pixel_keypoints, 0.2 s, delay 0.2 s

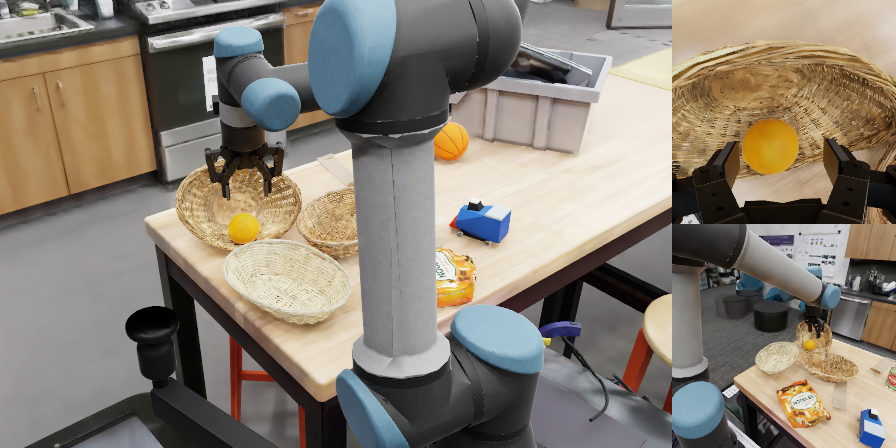R -162 -62 1266, -4 77 64, 98 -11 19, 60. Camera 701, 0 -86 -51

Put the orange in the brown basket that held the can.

R406373491380459491436449497
